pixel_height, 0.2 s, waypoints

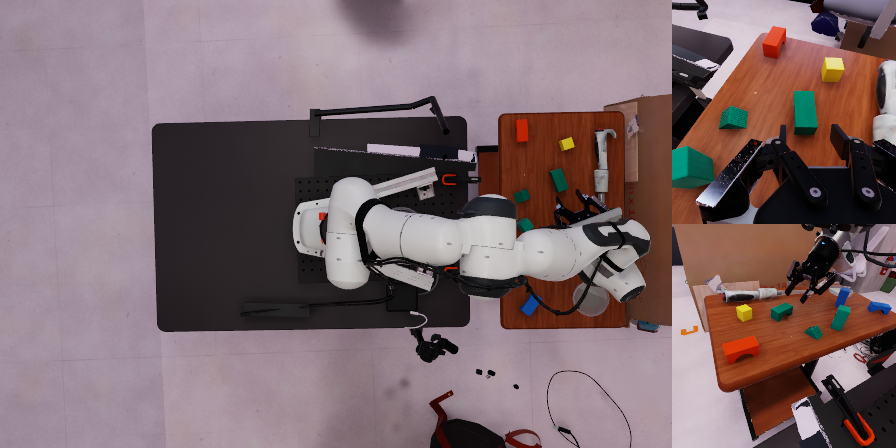R 575 1968 17, -27 65 71, 93 0 36, 54. Camera 2018, -3 100 -3, 100 3 0

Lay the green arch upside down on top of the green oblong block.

R568197049501501501499
